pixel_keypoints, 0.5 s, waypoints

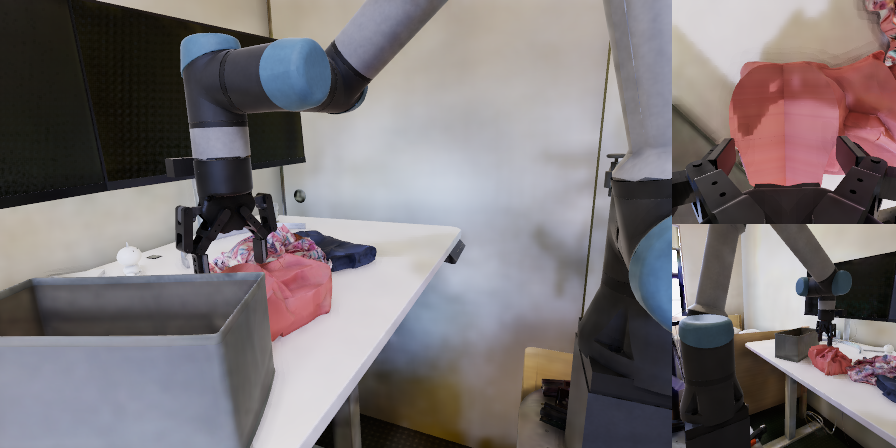R -147 61 564, 4 97 22, 69 -19 70, 85. Camera 284, -5 -97 -23

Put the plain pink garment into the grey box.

R392469508366608505431575510
